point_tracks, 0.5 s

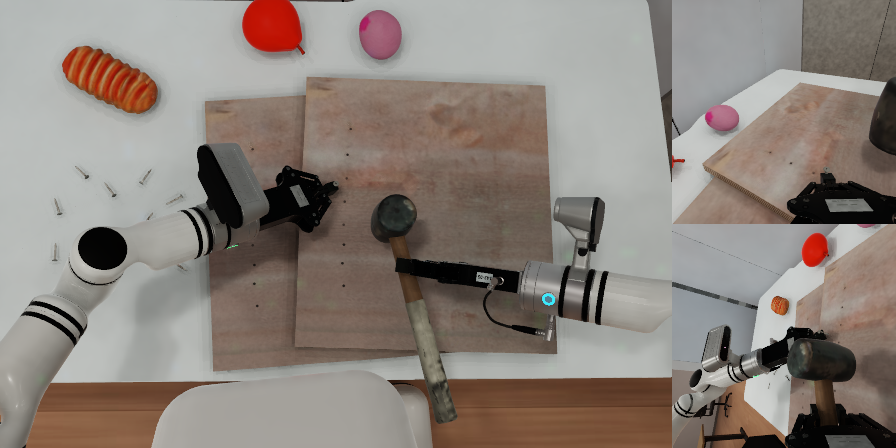R 91 52 770, -88 -11 46, 46 7 89, 24. L -8 -48 854, 74 -27 61, 47 87 -18, 1. Camera 881, 3 -22 -98
0: (508.5, 280.4, 0.715)
1: (403.5, 265.9, 0.751)
2: (416.2, 266.2, 0.790)
10: (258.4, 211.7, 0.781)
11: (334.1, 195.5, 0.853)
12: (326.8, 182.2, 0.856)

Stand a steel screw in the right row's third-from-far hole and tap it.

0: (508.5, 280.3, 0.715)
1: (407.2, 266.0, 0.762)
2: (413.0, 266.1, 0.779)
10: (272.8, 199.1, 0.789)
11: (346.5, 183.7, 0.860)
12: (339.7, 171.3, 0.864)
